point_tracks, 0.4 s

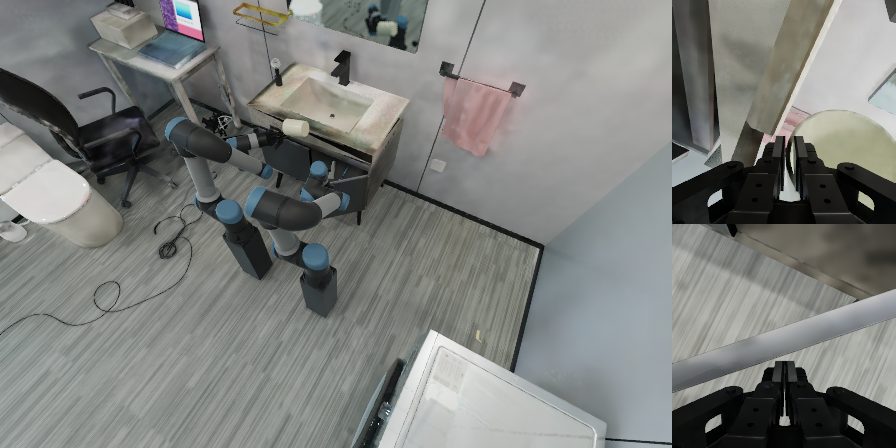R -69 -188 1715, 4 23 97, 100 5 -5, 1. L -262 -470 1647, 92 -28 27, -8 -82 -56, 7. Camera 1674, 0 -53 -85
0: (321.7, 181.7, 1.598)
1: (321.5, 189.6, 1.715)
2: (325.4, 189.8, 1.714)
10: (263.8, 139.3, 1.614)
11: (285.8, 132.2, 1.639)
12: (286.6, 137.2, 1.654)

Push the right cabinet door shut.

0: (315.2, 174.4, 1.675)
1: (320.0, 173.0, 1.791)
2: (323.3, 173.9, 1.787)
10: (257.5, 145.2, 1.609)
11: (279.4, 137.0, 1.616)
12: (280.6, 140.9, 1.618)
